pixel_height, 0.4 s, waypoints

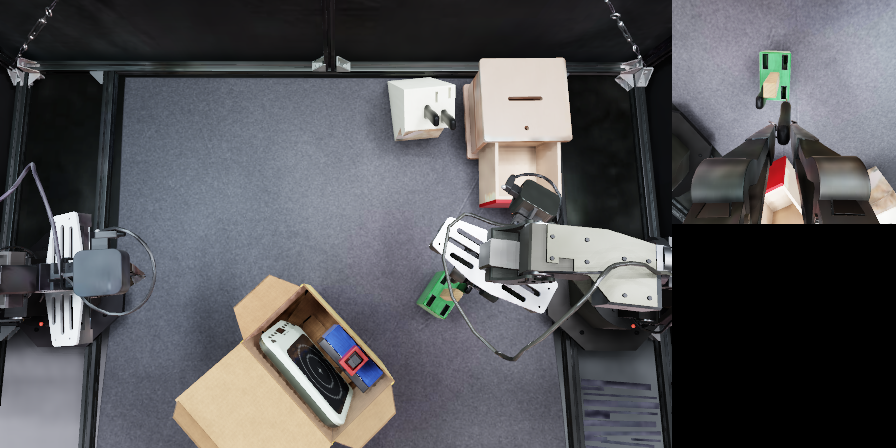R 187 653 20, -2 100 -7, -84 2 54, 10. L -268 629 21, 45 89 4, -10 1 100, 0. Camera 857, 0 99 14, 100 0 0

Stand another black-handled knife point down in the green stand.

R461284198500500500490 L138275228
